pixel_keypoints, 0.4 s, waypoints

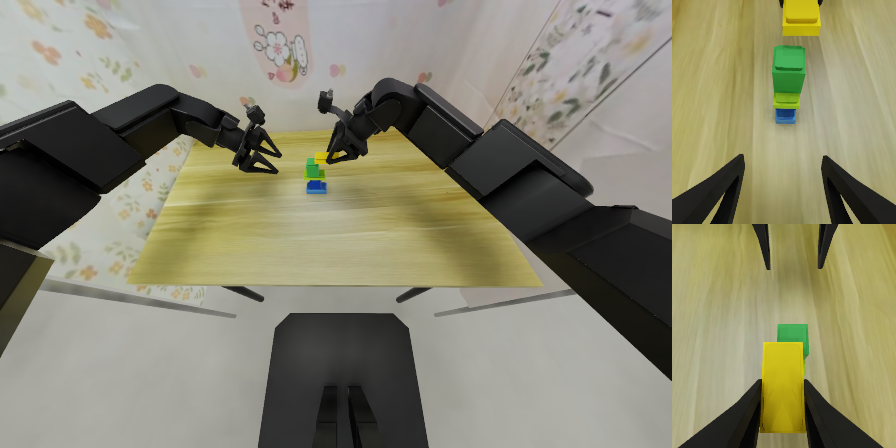R -13 -172 473, -67 39 64, 1 -85 53, 30. L -163 -167 507, 74 34 58, 0 86 -50, 60. Base. Camera 466, 0 -50 -86

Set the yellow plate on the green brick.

R530344498494406503494389494 L392368498437425495442391503 B500500500
